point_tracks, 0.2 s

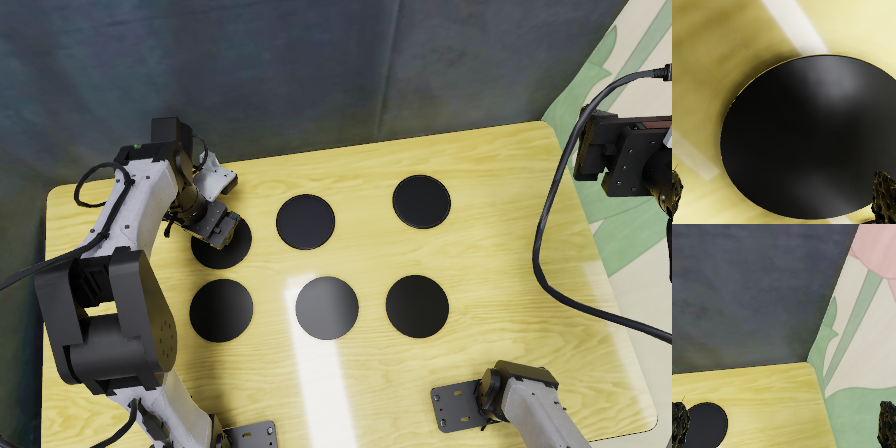R 297 -107 449, 8 -66 75, 99 -2 -12, 92. L -238 6 829, 1 35 94, 90 41 -16, 94. Camera 824, 0 -34 -94
0: (699.7, 188.3, 0.359)
1: (576.2, 118.4, 0.456)
2: (698.2, 112.9, 0.442)
10: (184.2, 201.8, 0.717)
11: (232.4, 240.5, 0.820)
12: (179.3, 214.8, 0.839)

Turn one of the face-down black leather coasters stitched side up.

0: (701.0, 191.0, 0.358)
1: (576.1, 119.8, 0.454)
2: (699.7, 113.6, 0.440)
10: (184.2, 202.3, 0.716)
11: (232.5, 241.4, 0.818)
12: (179.4, 215.6, 0.837)
